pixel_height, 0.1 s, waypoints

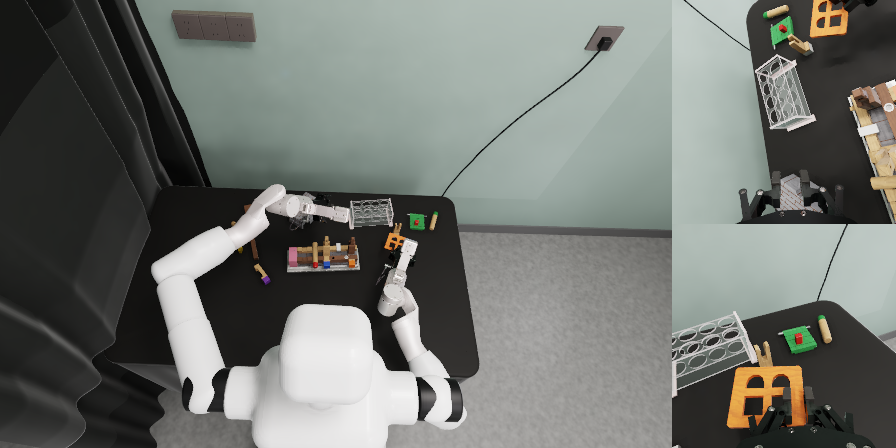R 273 1203 660, 32 34 89, 94 4 -35, 13. L 4 1075 737, 52 73 44, -16 59 -79, 20. Camera 1309, 2 85 53, 100 -3 0

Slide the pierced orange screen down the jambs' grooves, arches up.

R398250126509474495487 L326202257523513502499
